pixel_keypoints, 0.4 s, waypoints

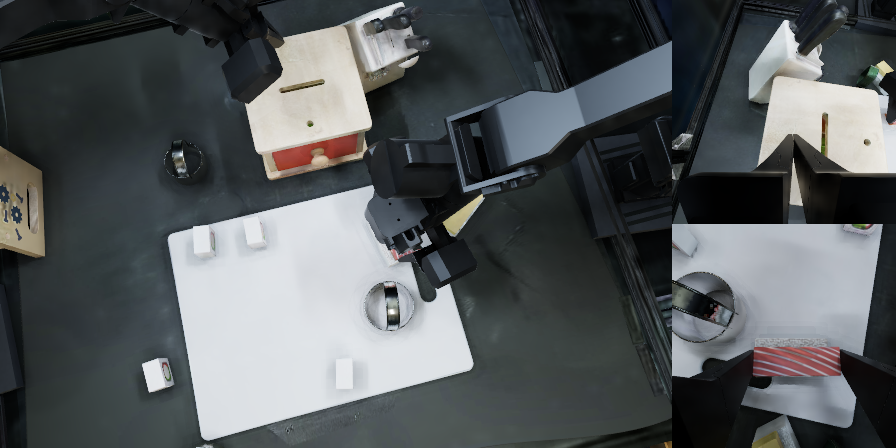R 74 10 679, -37 39 84, -45 -87 21, 70. L -74 -221 620, 57 3 82, 36 89 -28, 0. Camera 704, 0 -24 -97

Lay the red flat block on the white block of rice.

R606451500575565498537460503 L360169500444249494432203506
